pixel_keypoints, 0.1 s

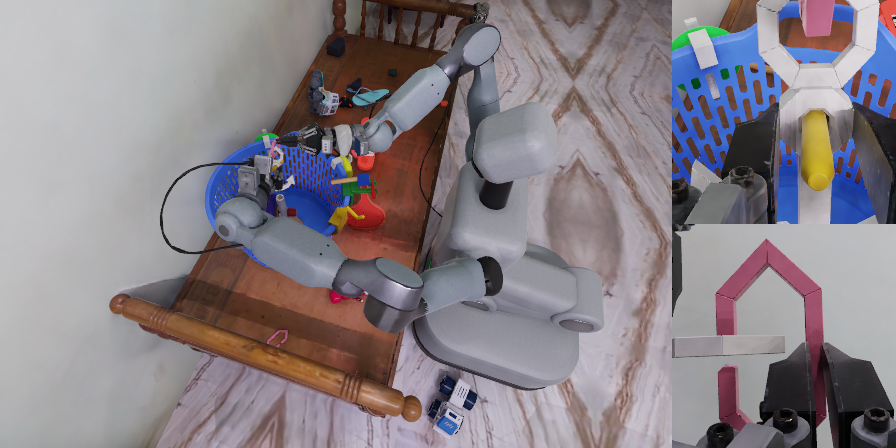R -159 -231 946, -96 11 -27, 5 -84 -54, 6. L -174 -165 975, 11 -53 84, 99 14 -5, 27. Camera 1180, 0 -51 -86

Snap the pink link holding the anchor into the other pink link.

R485371494443378490442368495 L428436494443411496436409495
